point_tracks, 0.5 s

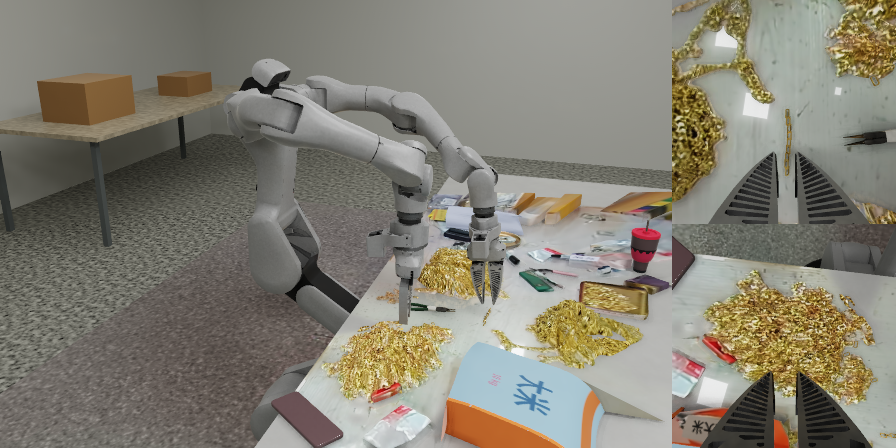R 163 216 1503, 0 94 34, 24 -33 91, 29. L 422 207 1756, 11 96 25, -92 0 40, 23. Base. Camera 849, 0 -94 -34
0: (406.9, 268.6, 1.461)
1: (403.4, 319.8, 1.480)
2: (406.2, 310.2, 1.525)
10: (486.2, 257.4, 1.727)
11: (480.4, 298.2, 1.765)
12: (496.2, 299.0, 1.748)
base: (0.000, 0.000, 0.000)

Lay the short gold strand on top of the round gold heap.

0: (407.0, 268.7, 1.461)
1: (403.3, 320.0, 1.480)
2: (406.3, 310.1, 1.526)
10: (485.7, 267.3, 1.721)
11: (479.2, 307.7, 1.761)
12: (495.3, 308.9, 1.743)
